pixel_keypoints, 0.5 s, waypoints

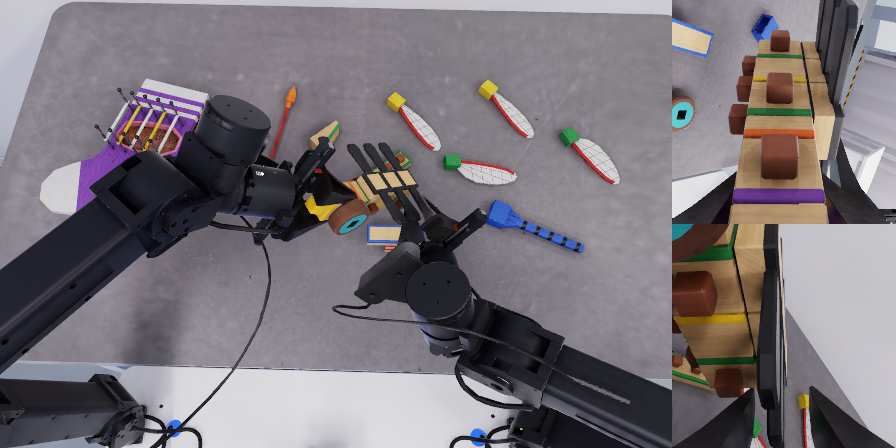R 107 -20 651, -12 -77 62, 57 -57 -60, 26. L 7 -25 618, 79 8 60, 53 -57 -62, 31. Camera 824, 0 -39 -92

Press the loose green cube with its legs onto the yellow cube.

R614650448578537459605504452 L416454501509458511493484496
